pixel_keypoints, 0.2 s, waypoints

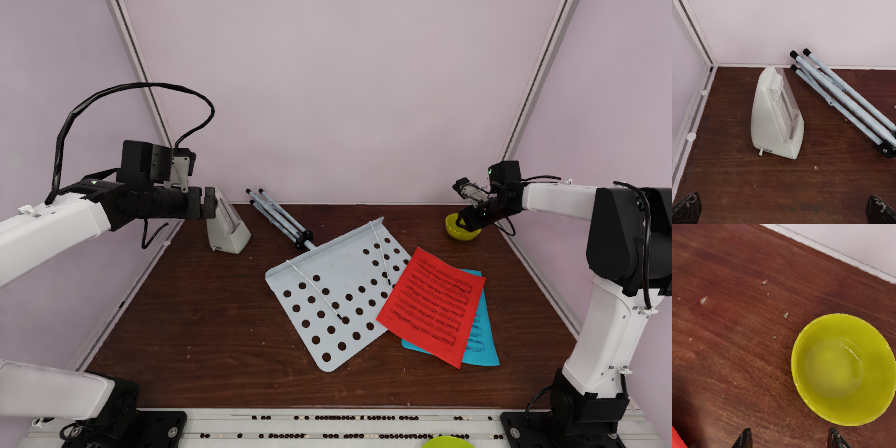R 383 -9 856, -16 22 96, 91 -35 23, 42. L -330 -49 671, -2 -7 100, 100 0 2, 95. Camera 649, 1 -78 -63

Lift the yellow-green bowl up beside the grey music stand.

R652474515620500513634489510 L330468500
